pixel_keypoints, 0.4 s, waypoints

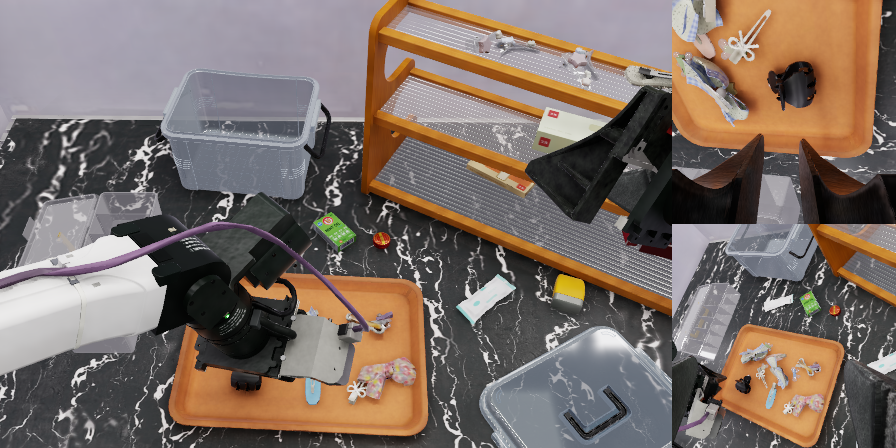R 202 -41 528, -42 -53 74, 82 11 56, 92. L -105 144 714, 22 46 86, -22 88 -42, 21. Camera 734, 0 -65 -76

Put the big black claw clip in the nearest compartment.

R858549500 L373648559408722551415678548
